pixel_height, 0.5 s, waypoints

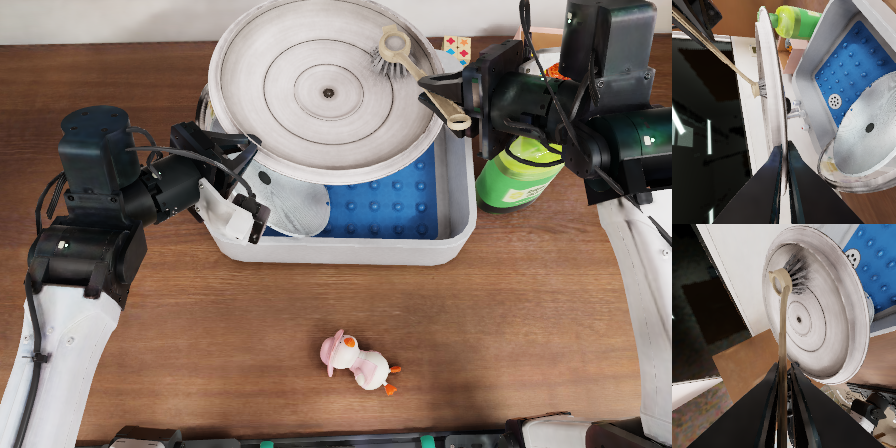R 103 504 348, -72 48 50, 16 82 -56, 14. L -97 574 318, 68 37 63, -28 93 -25, 6. Camera 894, 1 93 36, 100 -1 0

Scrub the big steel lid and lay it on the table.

R309077381493512520486 L252147320500501499494
